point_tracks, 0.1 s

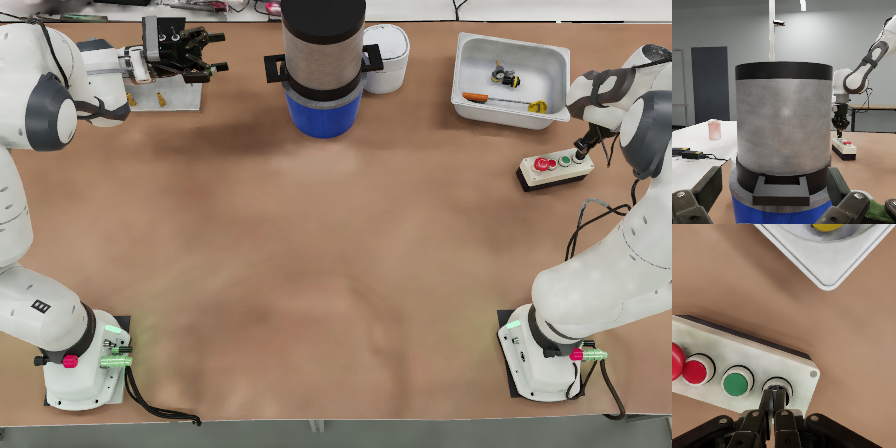R 635 -187 1371, -1 42 91, 83 -51 25, 7. L -259 -410 1264, 99 -15 5, 16 89 -42, 88. Camera 1250, 2 -42 -91
0: (604.7, 123.9, 1.262)
1: (579.0, 153.9, 1.368)
2: (586.3, 149.0, 1.374)
10: (175.9, 58.1, 1.257)
11: (228.4, 68.6, 1.241)
12: (225.0, 34.3, 1.286)

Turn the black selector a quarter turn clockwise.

0: (604.4, 124.1, 1.263)
1: (577.7, 153.1, 1.369)
2: (586.8, 150.4, 1.373)
10: (175.9, 58.1, 1.257)
11: (228.4, 68.6, 1.241)
12: (224.9, 34.3, 1.287)
